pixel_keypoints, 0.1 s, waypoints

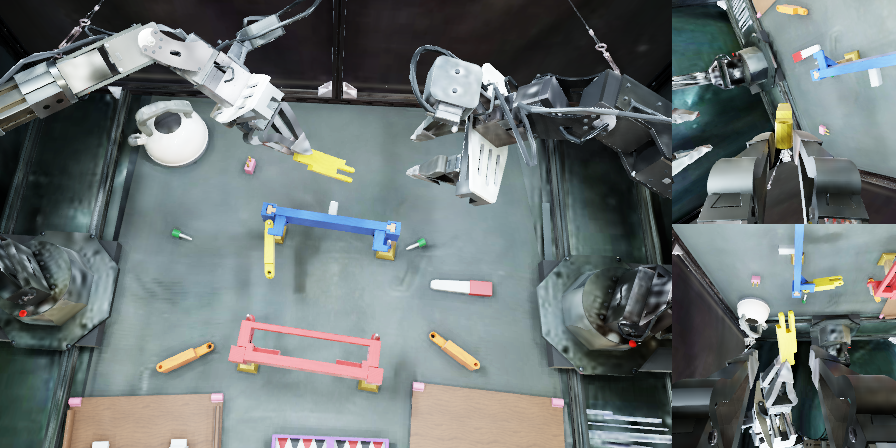R 99 -84 635, -66 10 74, -19 94 -29, 39. L -46 -97 684, 75 45 49, -50 -10 86, 14. Camera 924, 1 -35 -94

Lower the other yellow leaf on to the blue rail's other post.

R660352514575372511572439499 L385326500464391488469394505
